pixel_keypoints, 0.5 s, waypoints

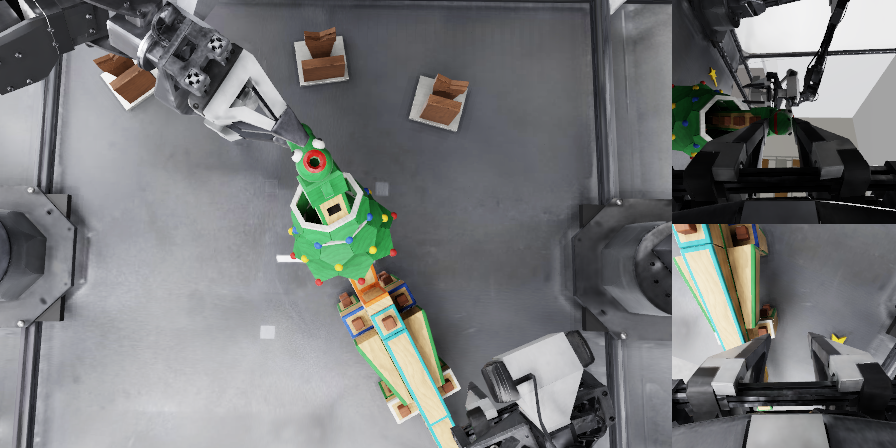R 181 181 541, -15 -17 97, 92 -38 8, 40. L -35 -78 413, 85 53 5, 7 -1 -100, 25. Camera 712, 1 -9 -100

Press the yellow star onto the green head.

R747799587668745575709725572 L365331428490448456489452398
